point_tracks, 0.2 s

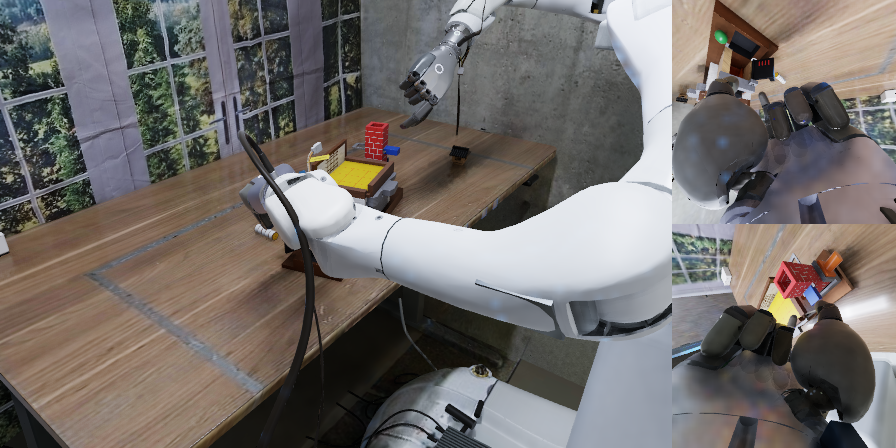R 160 -226 1159, -56 58 59, 56 -25 79, 35, tips -71 -137 230, -68 -182 230, -38 -144 129, -10 -143 128, 2 -156 117. L -52 -14 889, 26 55 79, -82 -32 48, 35, tips -65 141 223, -65 188 224, -30 148 125, -9 148 127, 6 160 114. Camera 550, 0 -88 -48
0: (444.8, 82.2, 1.088)
1: (402.3, 123.6, 1.137)
2: (413.3, 121.2, 1.180)
3: (-0.071, -0.137, 0.230)
4: (-0.068, -0.182, 0.230)
5: (-0.038, -0.144, 0.129)
6: (-0.010, -0.143, 0.128)
7: (0.002, -0.156, 0.117)
10: (281.4, 171.3, 0.794)
11: (292.7, 210.7, 0.903)
12: (318.3, 220.7, 0.876)
13: (-0.065, 0.141, 0.223)
14: (-0.065, 0.188, 0.224)
15: (-0.030, 0.148, 0.125)
16: (-0.009, 0.148, 0.127)
17: (0.006, 0.160, 0.114)

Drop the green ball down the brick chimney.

0: (444.1, 75.6, 1.092)
1: (401.8, 116.8, 1.144)
2: (415.0, 115.6, 1.186)
10: (294.5, 183.6, 0.800)
11: (305.7, 217.1, 0.912)
12: (331.9, 225.9, 0.888)
